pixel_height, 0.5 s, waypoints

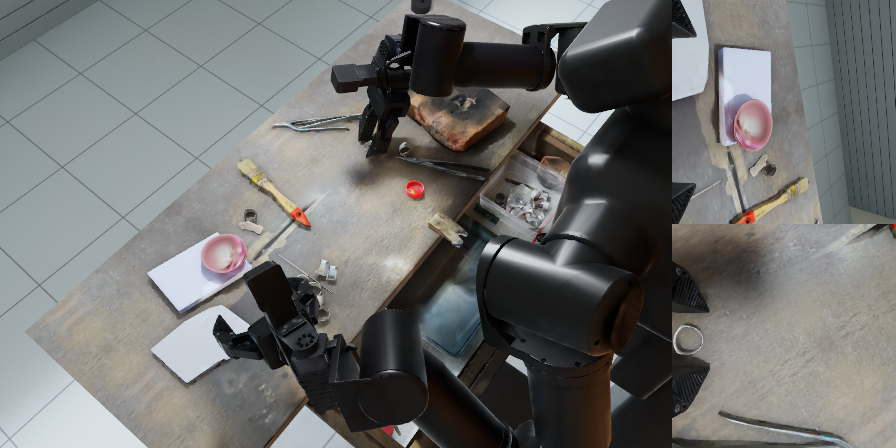R 66 1013 865, -24 97 -8, -30 1 95, 42. L -134 881 442, -45 58 67, 82 -1 57, 103. Camera 1026, 0 83 55, 100 0 0

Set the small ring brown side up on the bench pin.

R369146013500501500469
